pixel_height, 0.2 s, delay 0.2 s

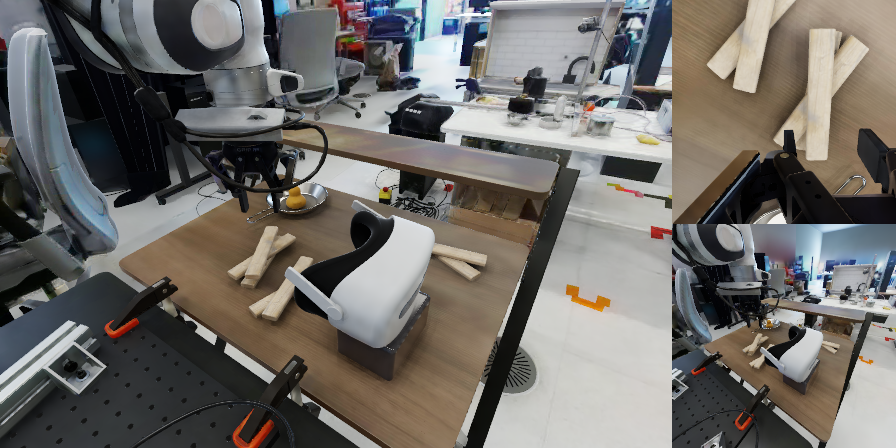R -136 291 505, -1 100 0, -100 -1 7, 47. Camera 404, -2 55 84, 100 4 0

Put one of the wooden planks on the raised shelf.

R259217099500500500501
